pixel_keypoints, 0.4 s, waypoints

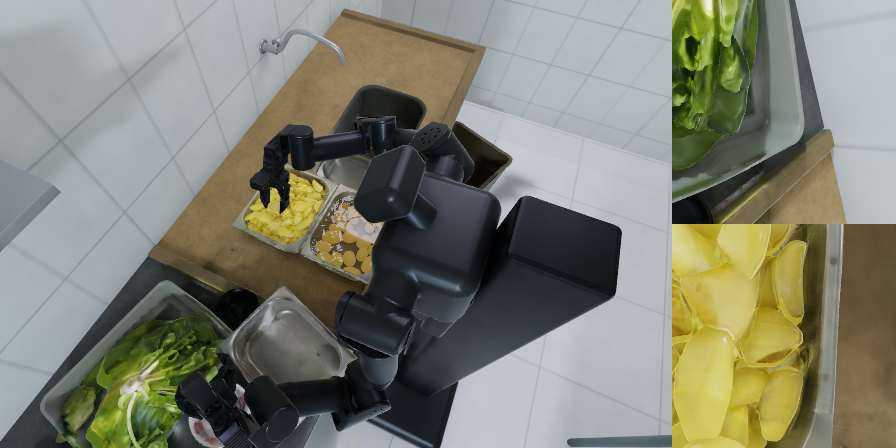R -220 -58 1372, -13 72 68, -92 -35 19, 52. L -351 370 987, -55 -25 80, 75 -57 34, 103. Camera 1281, 0 -50 -86

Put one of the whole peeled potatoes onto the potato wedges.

R440437503447481503431473502
